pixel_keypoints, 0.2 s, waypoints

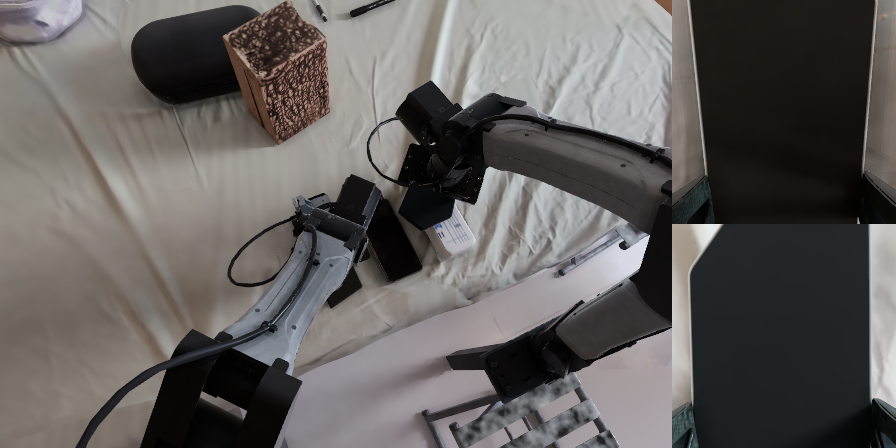R 182 -75 702, 10 13 99, 94 32 -13, 85. L -14 58 710, -9 14 99, 91 -38 14, 72. Camera 708, 0 -35 -94

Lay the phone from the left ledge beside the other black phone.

R612408494582426492616443500 L498540502504538498478554505
